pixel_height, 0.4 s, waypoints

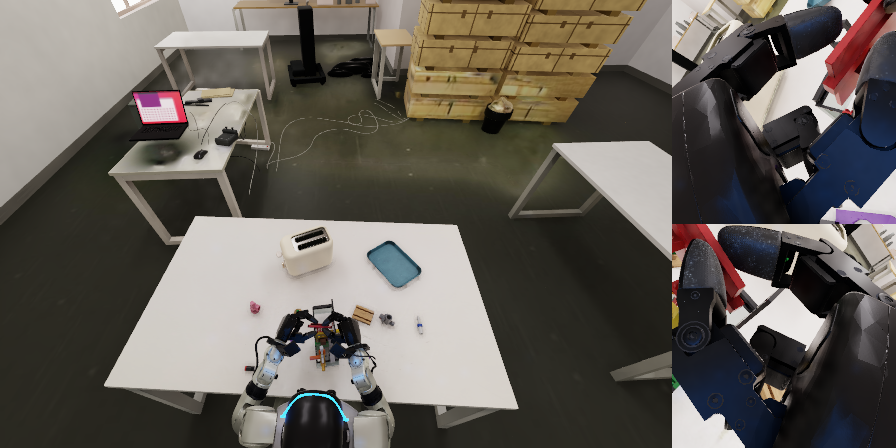R -40 914 352, -90 38 23, 5 -45 89, 4, tips 7 81 127, 6 92 123, -40 44 61. L -73 908 350, 95 31 8, -7 45 -89, 22, tips -2 -71 130, -2 -98 132, -41 -42 56. Camera 1088, 0 74 67, 100 0 0

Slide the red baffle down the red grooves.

R325327174500500500496t500500500i500500500 L315326177500499500478t501495499i501503499
